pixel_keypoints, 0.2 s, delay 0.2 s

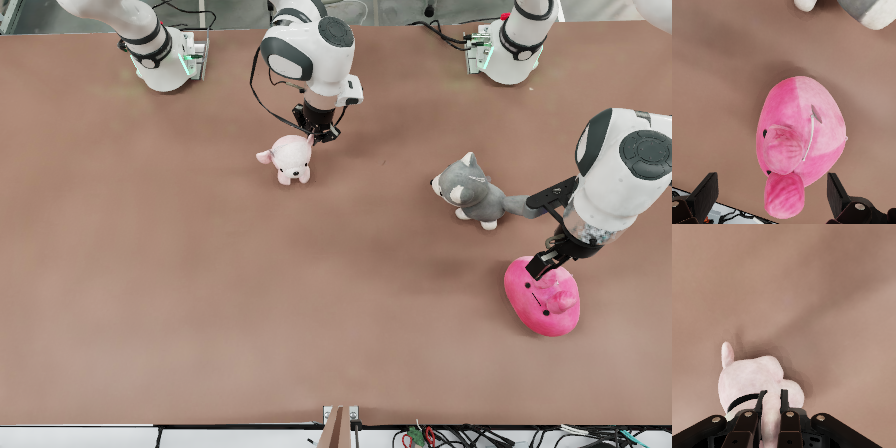R -61 -223 1055, -16 37 91, 82 57 -8, 14. L 441 87 813, 12 51 86, 90 -41 12, 89. Camera 1041, -3 -34 -94

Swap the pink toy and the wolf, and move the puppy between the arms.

R483331500474371500480377501 L730534551729556544690589545
